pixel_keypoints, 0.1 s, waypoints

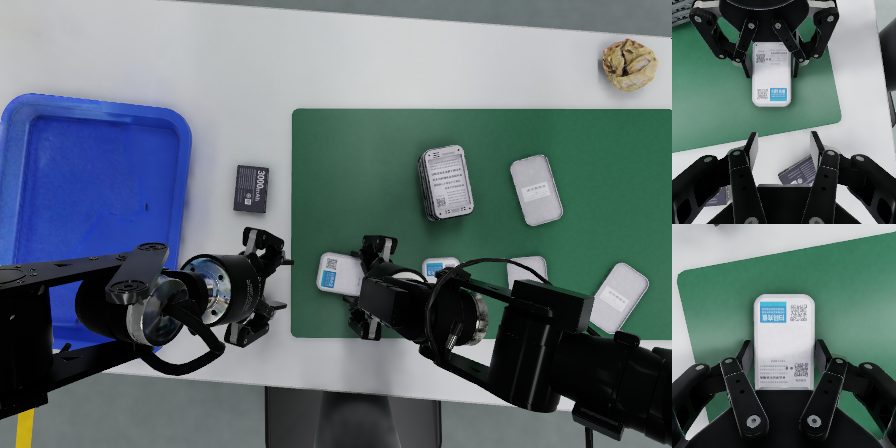R 27 81 680, -33 -5 94, 18 -98 1, 68. L -74 81 604, 37 8 93, -18 98 -1, 57. Camera 695, -1 -1 -100

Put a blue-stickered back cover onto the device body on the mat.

R551602496512619497522539497 L395596500441626500451549500
